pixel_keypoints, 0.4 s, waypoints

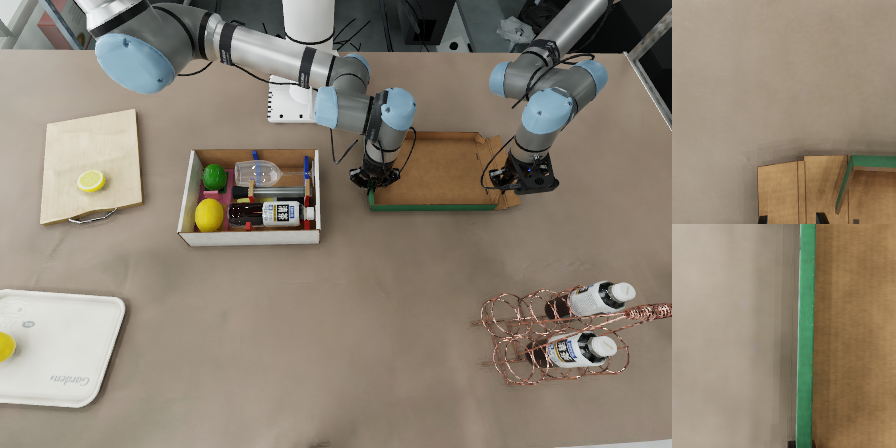R 94 -93 915, -6 43 90, 100 -2 7, 10. L 474 -97 910, 22 41 88, -98 12 18, 36. Camera 799, 5 -43 -90

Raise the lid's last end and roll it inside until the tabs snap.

R541411500531449500537449500 L719373518681416511704416525
